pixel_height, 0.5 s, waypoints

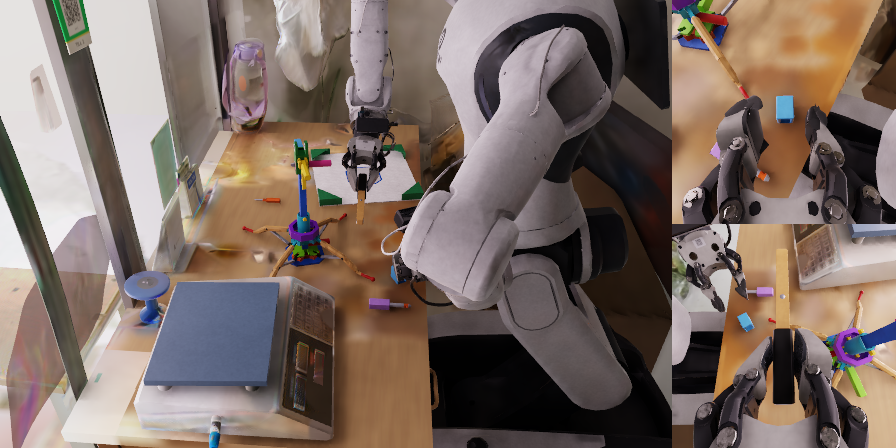R 56 650 1052, -9 51 -85, -100 -2 9, 20. L 148 755 929, -36 50 79, 91 1 41, 40. Camera 825, 0 58 82, 100 0 0

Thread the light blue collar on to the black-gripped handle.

R362187176500500500483 L404265054500500500501
